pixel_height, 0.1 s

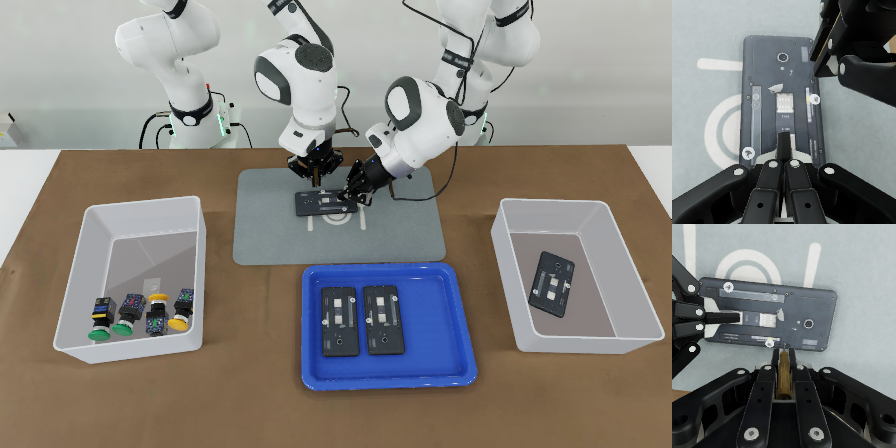R -34 799 703, -1 100 1, -98 0 -20, 11. L 33 827 677, -62 78 4, -7 -11 99, 0. Camera 853, 2 81 58, 100 -2 0

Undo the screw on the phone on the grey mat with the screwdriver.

R314181051501434499489 L344197021500500499501
